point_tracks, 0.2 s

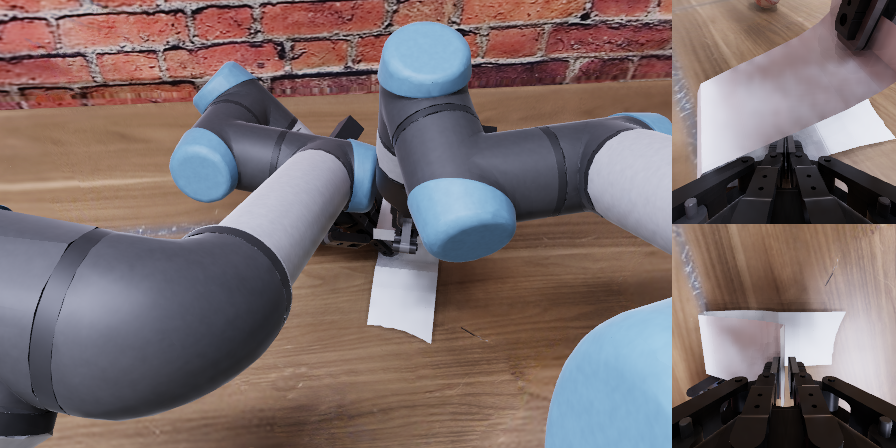R 81 13 876, 3 52 85, -15 85 -51, 8. L 66 24 989, 71 65 25, -44 70 -57, 1. Camera 799, 0 -64 -77
0: (413.0, 175.3, 0.773)
1: (407.9, 224.6, 0.883)
2: (405.3, 245.4, 0.869)
10: (320.3, 181.0, 0.959)
11: (383.2, 248.4, 0.983)
12: (389.7, 236.9, 0.995)

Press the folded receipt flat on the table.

0: (411.0, 190.9, 0.776)
1: (405.7, 240.5, 0.884)
2: (403.8, 255.5, 0.874)
10: (318.9, 182.2, 0.960)
11: (381.7, 249.3, 0.985)
12: (387.9, 238.4, 0.996)
